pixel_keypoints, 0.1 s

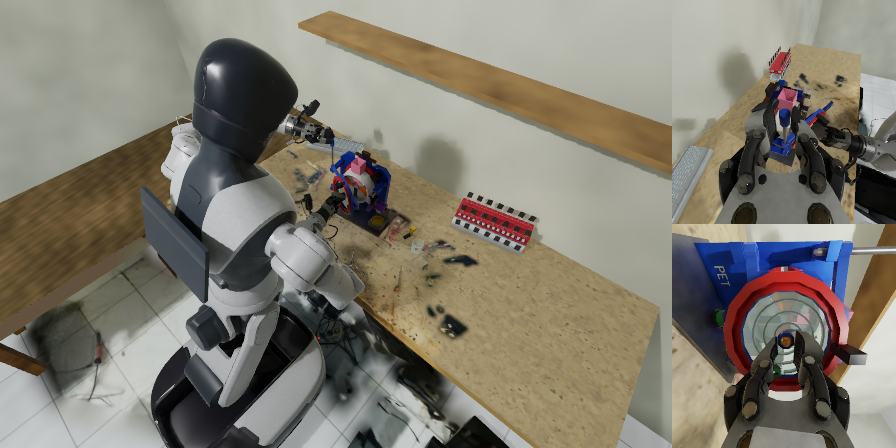R 19 -114 1387, 57 -64 51, -1 -63 -78, 22. L -21 -332 1296, 95 32 -4, -28 74 -61, 15. Camera 1164, 0 -63 -77

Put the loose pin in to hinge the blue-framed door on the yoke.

R488486500504462494504457506 L466365509493381512495376505
